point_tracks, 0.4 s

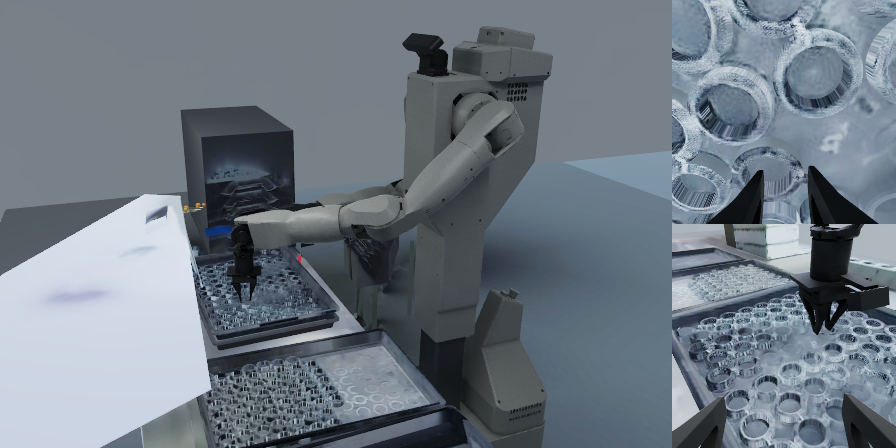R -145 62 2076, -26 46 -85, -96 -9 25, 66. L -277 223 1899, -1 94 34, 99 -3 12, 25. Base. Camera 918, 0 -94 -34
0: (303.7, 225.9, 2.178)
1: (305.0, 243.9, 2.065)
2: (280.7, 241.4, 2.087)
10: (243.9, 260.8, 1.859)
11: (252.9, 296.6, 1.902)
12: (238.0, 297.3, 1.897)
base: (0.000, 0.000, 0.000)

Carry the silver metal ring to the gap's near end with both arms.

0: (303.7, 225.9, 2.178)
1: (304.9, 243.8, 2.065)
2: (280.9, 241.4, 2.086)
10: (244.2, 261.4, 1.861)
11: (253.6, 297.2, 1.904)
12: (238.1, 297.9, 1.898)
